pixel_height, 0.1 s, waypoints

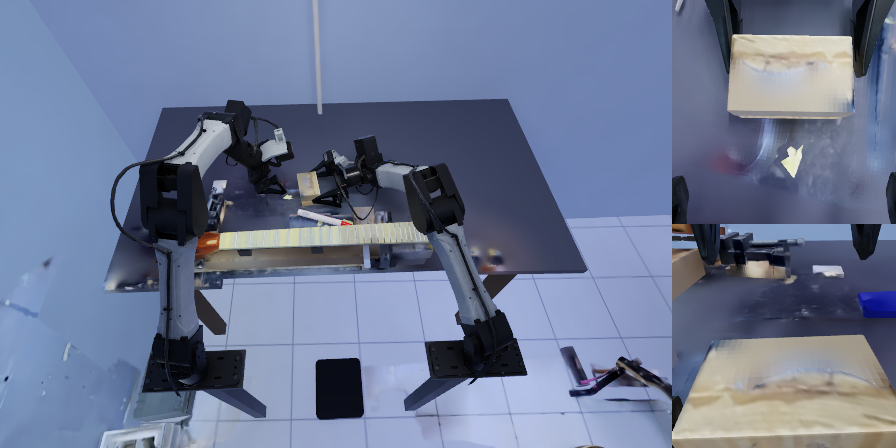R -60 805 652, -97 18 -19, -19 2 98, 97. L -153 748 643, 56 82 12, 22 -1 -98, 98. Camera 838, 0 84 55, 100 0 0

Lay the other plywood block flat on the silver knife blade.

R321177074503502502501 L280177089500500501501
